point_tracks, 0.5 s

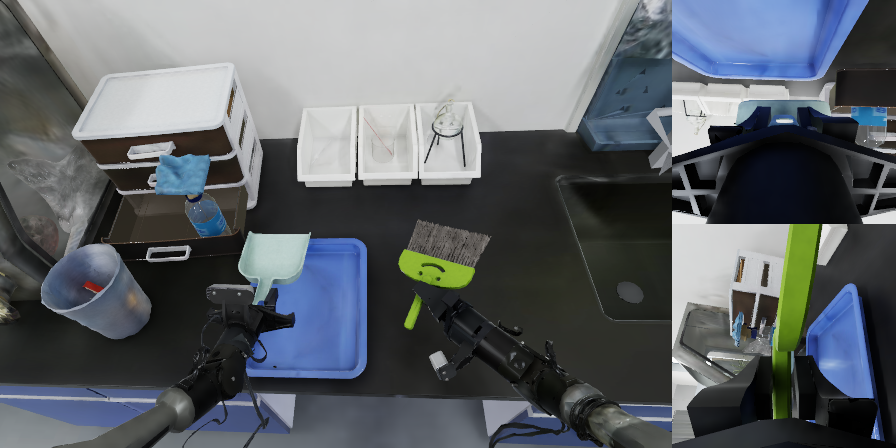R 154 122 715, -64 -48 60, 33 53 78, 16. L -144 141 805, 17 -45 88, -98 -1 18, 26. Camera 852, -9 -58 -81
0: (482.0, 337.6, 0.643)
1: (422.0, 289.0, 0.701)
2: (425.2, 297.2, 0.729)
10: (240.5, 336.8, 0.700)
11: (252.2, 294.5, 0.809)
12: (274.2, 295.5, 0.801)

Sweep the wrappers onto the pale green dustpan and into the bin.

0: (477.7, 348.8, 0.650)
1: (416.3, 306.1, 0.717)
2: (421.2, 311.8, 0.739)
10: (257.6, 340.8, 0.722)
11: (271.5, 297.4, 0.827)
12: (281.0, 298.0, 0.824)
